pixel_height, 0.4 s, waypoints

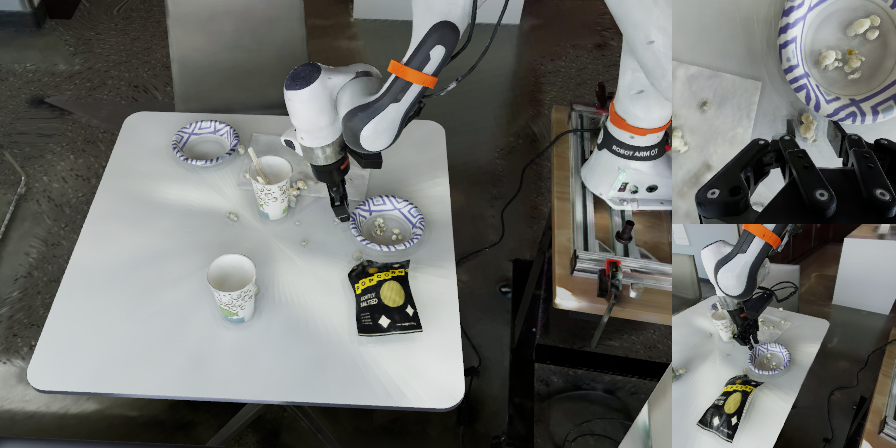R 13 1074 1034, 20 98 2, 7 0 -100, 38. Camera 1105, 0 73 68, 100 0 0

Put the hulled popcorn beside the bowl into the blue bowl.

R341215016500500501501
